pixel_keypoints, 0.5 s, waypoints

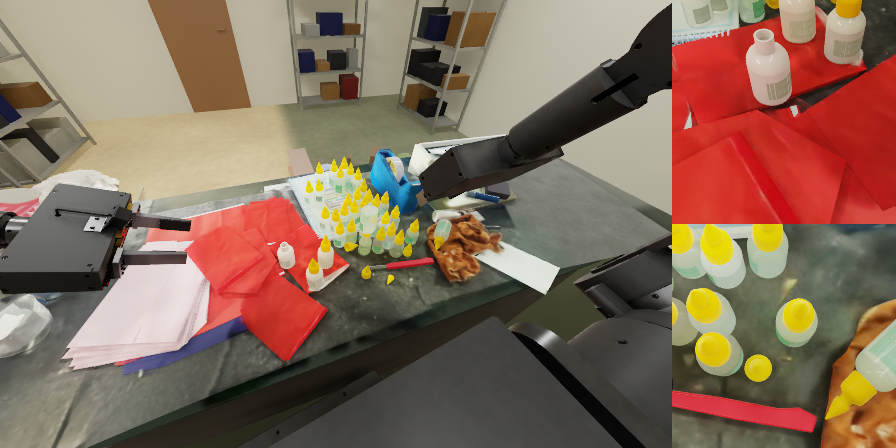R 195 -56 439, -15 22 96, 95 -25 20, 57. L -261 28 383, 84 11 53, 31 71 -63, 63. Base. Head -25 45. Camera 460, 0 -71 -71

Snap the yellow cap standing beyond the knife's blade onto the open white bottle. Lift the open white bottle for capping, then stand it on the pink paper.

R575489413534537427566529413 L333498693405543675407501652 B500500500
